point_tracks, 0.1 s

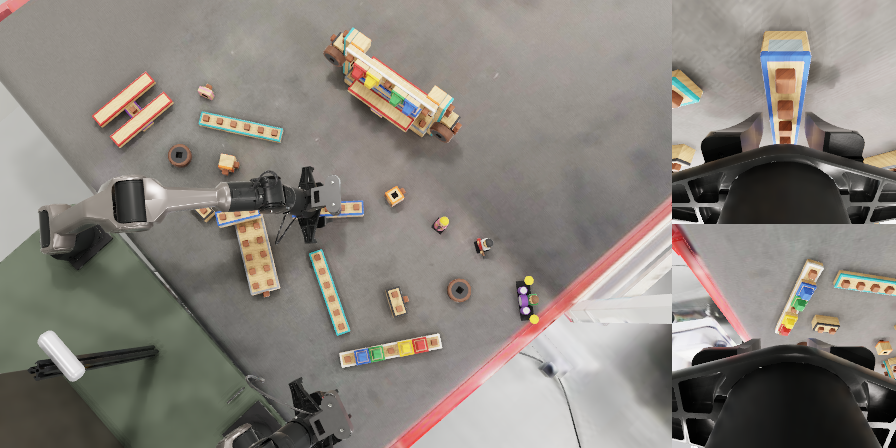R 3 342 1249, 49 -16 86, -48 -87 11, 44. L -22 -33 1482, 49 10 87, -4 -99 14, 45. Camera 1498, 0 -14 -99
0: (303.3, 434.7, 1.146)
1: (345.7, 422.3, 1.245)
2: (329.1, 391.5, 1.253)
10: (296.8, 202.0, 1.378)
11: (325.4, 194.7, 1.487)
12: (326.5, 223.8, 1.477)

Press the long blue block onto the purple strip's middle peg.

0: (303.3, 434.6, 1.146)
1: (345.7, 422.5, 1.245)
2: (329.0, 391.4, 1.253)
10: (297.8, 201.8, 1.378)
11: (326.6, 194.6, 1.487)
12: (327.7, 223.7, 1.477)
